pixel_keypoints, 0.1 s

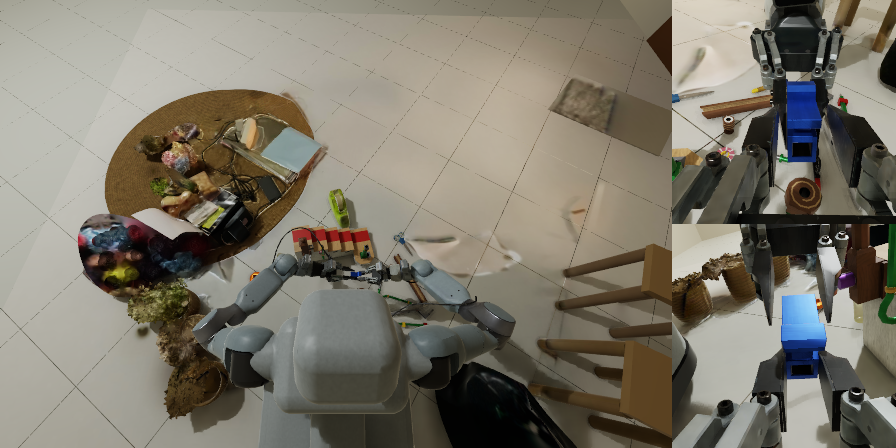R 85 239 1225, -97 13 20, 0 -83 56, 20. L 74 223 1200, 96 17 24, -1 83 -56, 32. Camera 1453, 2 -41 -91

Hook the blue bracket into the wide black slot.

R545575500519582504518575495 L491570500517578507516572493
